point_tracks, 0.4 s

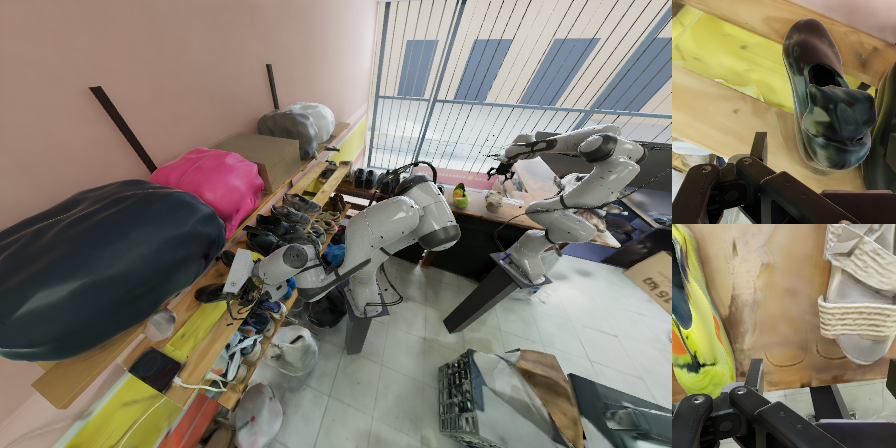R 1188 -314 1425, 0 73 69, 87 34 -36, 89. L -346 231 702, -71 42 57, 1 -80 60, 88. Camera 968, 0 -73 -69
0: (504.7, 167.1, 1.342)
1: (486.6, 180.2, 1.444)
2: (503.6, 183.9, 1.405)
10: (257.5, 278.3, 0.634)
11: (246.3, 272.9, 0.734)
12: (237.5, 302.1, 0.670)

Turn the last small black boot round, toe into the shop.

10: (240.3, 278.2, 0.688)
11: (230.0, 273.8, 0.783)
12: (224.3, 301.5, 0.724)
